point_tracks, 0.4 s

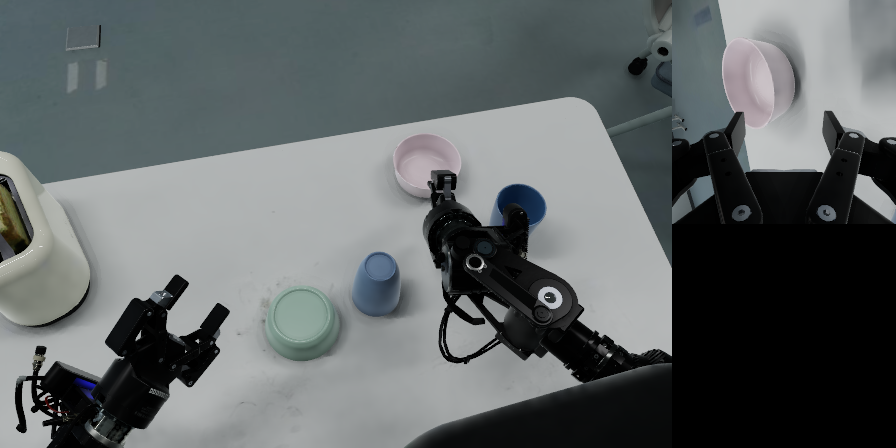R 155 -30 963, -2 -30 95, 3 95 30, 66. L -155 82 728, 56 -80 20, -37 -47 -80, 86. Camera 914, 0 -47 -88
0: (449.8, 228.4, 0.848)
1: (435.3, 178.1, 0.950)
2: (434.2, 230.9, 0.976)
10: (141.8, 379.0, 0.703)
11: (179.4, 275.1, 0.685)
12: (228.1, 308.8, 0.771)

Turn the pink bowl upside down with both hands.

0: (450.1, 226.4, 0.853)
1: (435.4, 185.2, 0.958)
2: (434.6, 220.5, 0.976)
10: (142.0, 379.1, 0.703)
11: (179.6, 275.1, 0.685)
12: (228.3, 308.9, 0.771)
